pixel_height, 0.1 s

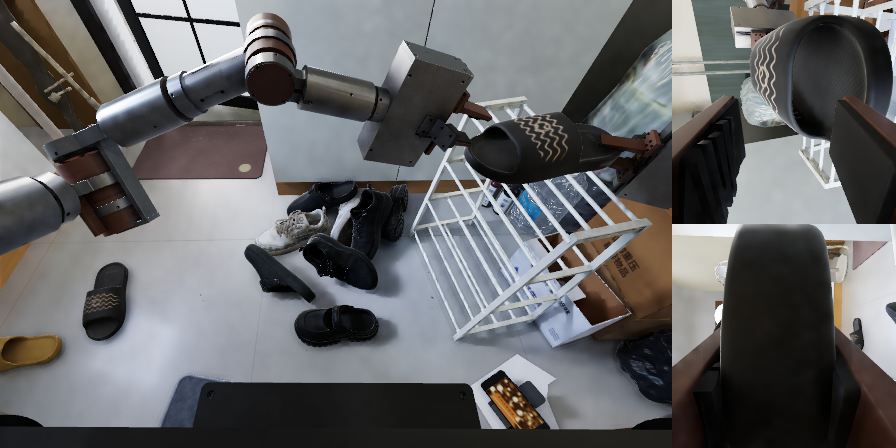R 450 363 423, -93 0 38, 0 100 0, 23. L 190 286 384, 93 33 16, -33 94 -7, 36. Base. Camera 990, 0 81 59, 100 0 0

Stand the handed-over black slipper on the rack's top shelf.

R602149627500500500477 L430143671499499500499
